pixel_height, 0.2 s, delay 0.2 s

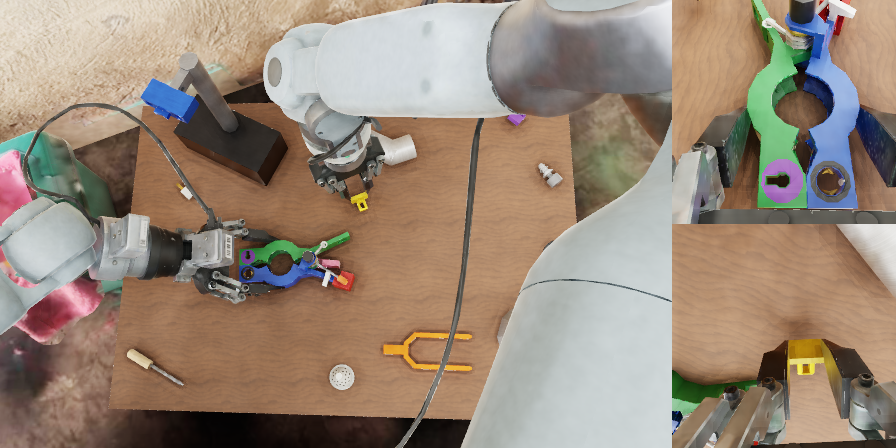R -62 836 270, 5 99 -9, 94 -2 34, 23. L -175 854 176, 76 64 3, 4 0 -100, 63. Camera 967, -11 96 26, 99 11 0

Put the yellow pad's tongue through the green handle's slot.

R336207132492493499487 L278264114500500500486
